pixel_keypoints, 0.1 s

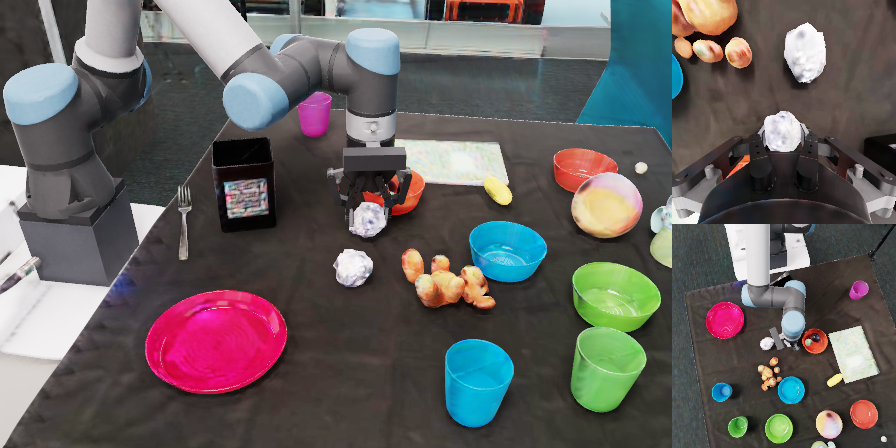R 54 -13 1005, 0 82 57, -100 2 -3, 46. Camera 601, 0 -82 -57

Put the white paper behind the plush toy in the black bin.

R535378490540474490525476491
